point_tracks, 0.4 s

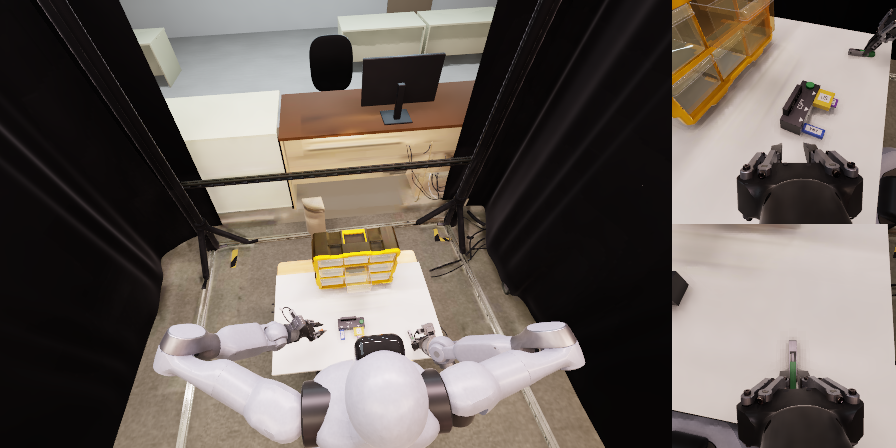R 362 544 1308, -9 27 96, 96 -23 16, 11. L -57 477 1278, 60 19 78, 51 66 -56, 31. Camera 1383, -3 -63 -78
0: (423.2, 343.9, 1.193)
1: (410.1, 341.1, 1.305)
2: (416.2, 339.2, 1.310)
10: (305.7, 330.8, 1.185)
11: (326.3, 333.0, 1.263)
12: (320.9, 323.3, 1.292)

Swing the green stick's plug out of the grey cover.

0: (423.2, 343.6, 1.193)
1: (411.5, 340.4, 1.307)
2: (415.4, 339.2, 1.310)
10: (305.7, 330.8, 1.184)
11: (326.3, 333.1, 1.263)
12: (320.9, 323.3, 1.292)
